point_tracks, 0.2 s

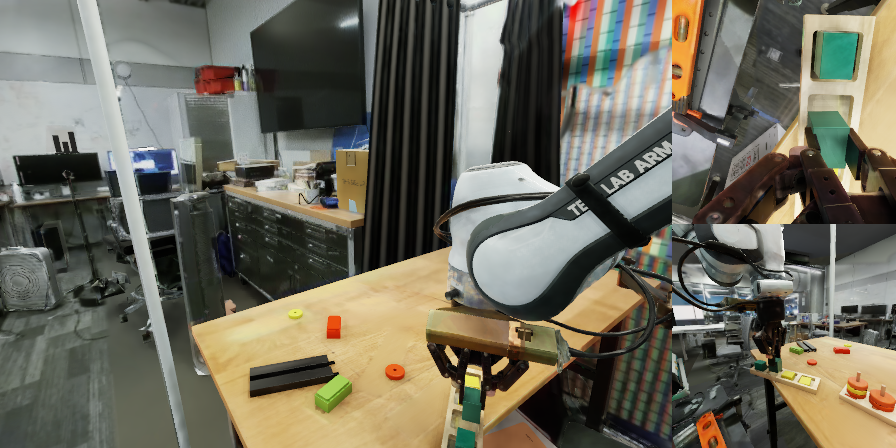R 204 259 503, 4 96 26, -92 -6 39, 25. Camera 436, -3 -97 -24
0: (477.6, 325.9, 0.472)
1: (488.8, 400.7, 0.495)
2: (456.4, 392.8, 0.512)

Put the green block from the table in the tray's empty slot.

0: (468.6, 329.8, 0.474)
1: (470.3, 403.0, 0.500)
2: (456.1, 399.2, 0.508)
